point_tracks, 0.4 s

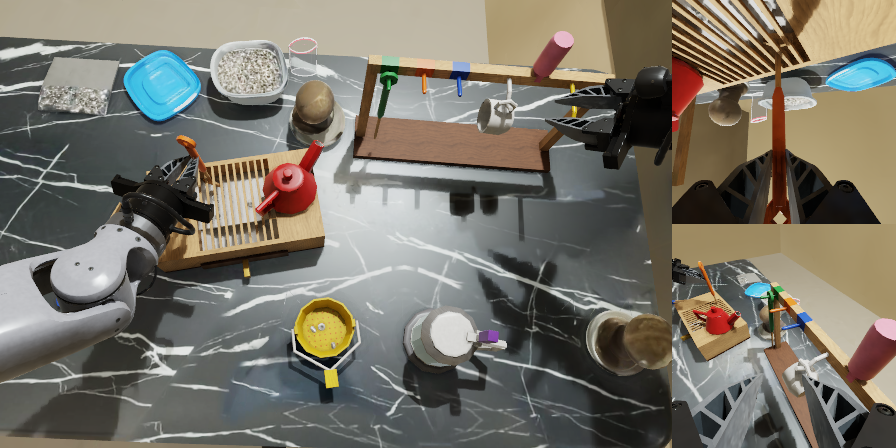R 290 -147 649, -72 -24 65, 52 -81 28, 32. L -214 -98 737, 26 -69 67, -95 -30 6, 10. Camera 854, 4 -30 -95
0: (665.2, 121.2, 0.572)
1: (551.2, 126.2, 0.642)
2: (566.8, 96.8, 0.657)
10: (149.6, 212.3, 0.657)
11: (182.0, 154.4, 0.738)
12: (201.0, 160.4, 0.737)

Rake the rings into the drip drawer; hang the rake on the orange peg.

0: (665.1, 121.1, 0.571)
1: (551.0, 126.4, 0.642)
2: (566.9, 96.7, 0.657)
10: (178.3, 219.6, 0.660)
11: (189.5, 160.8, 0.741)
12: (203.0, 161.3, 0.742)
